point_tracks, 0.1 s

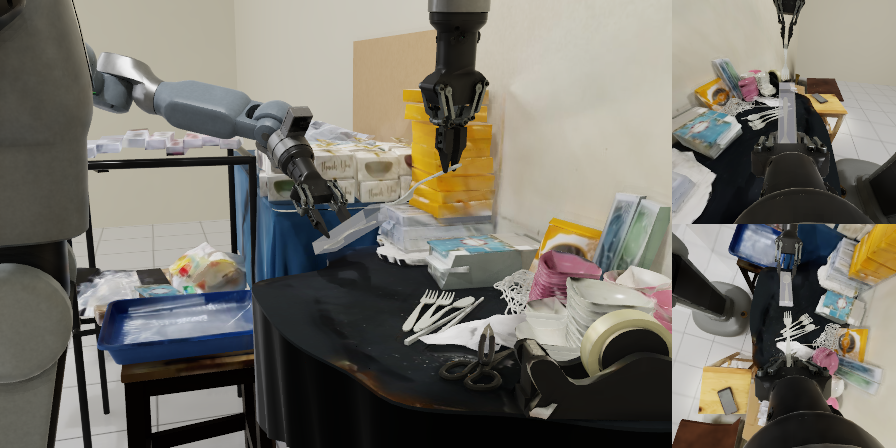R 150 -78 809, 1 94 34, 83 -20 52, 12. L 4 13 1070, 43 72 -54, -86 12 -50, 46. Camera 379, 0 -97 -24
0: (455.0, 71.1, 0.768)
1: (440.4, 166.2, 0.801)
2: (458.4, 162.7, 0.818)
10: (310.6, 184.0, 1.135)
11: (321.9, 233.8, 1.053)
12: (354.2, 228.9, 1.086)

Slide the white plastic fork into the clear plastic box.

0: (447.1, 77.9, 0.783)
1: (436.6, 170.4, 0.819)
2: (447.6, 168.2, 0.829)
10: (310.6, 184.0, 1.135)
11: (324.5, 233.4, 1.056)
12: (351.9, 229.3, 1.084)
